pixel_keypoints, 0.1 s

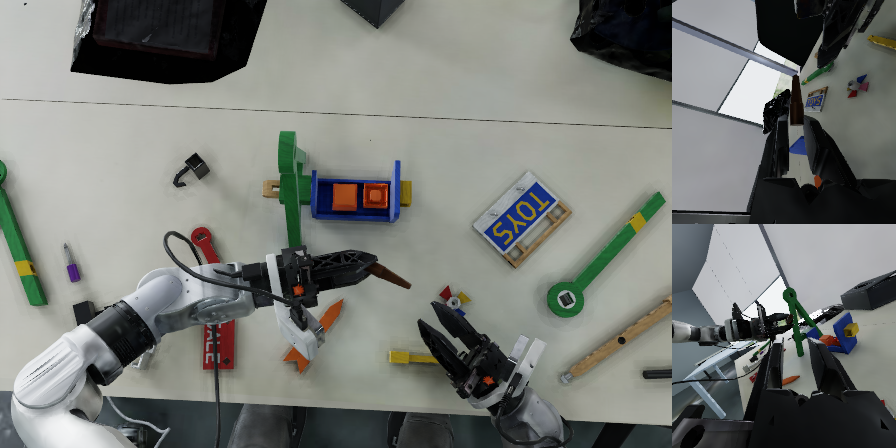R 108 107 712, -67 -74 -7, 57 -57 59, 25. L 36 49 709, 98 -18 11, 1 58 82, 13. Camera 834, 0 -24 -97

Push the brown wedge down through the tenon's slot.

R661753480578649500604610498 L401574479506550490509542502
